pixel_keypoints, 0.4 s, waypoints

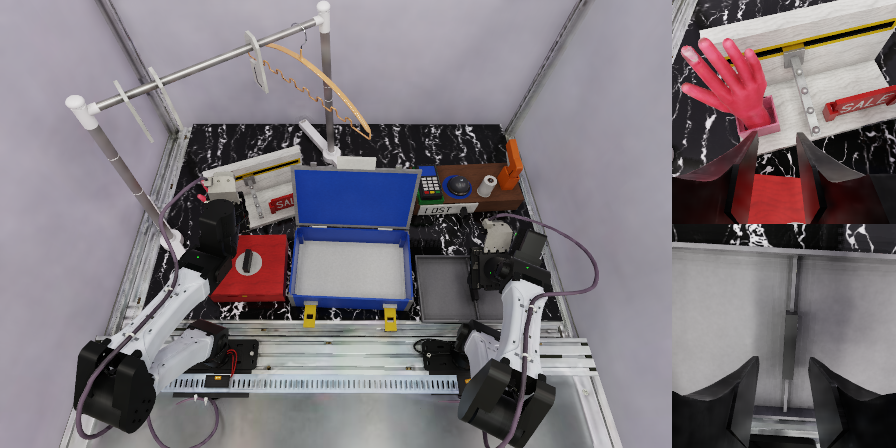R 365 139 928, -4 -2 100, 100 -4 4, 40. L -257 -43 914, -11 -66 74, 99 -7 9, 30. Camera 947, 0 -50 -86

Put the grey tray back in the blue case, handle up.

R665597506630586506656585504 L393523497410471496386473495
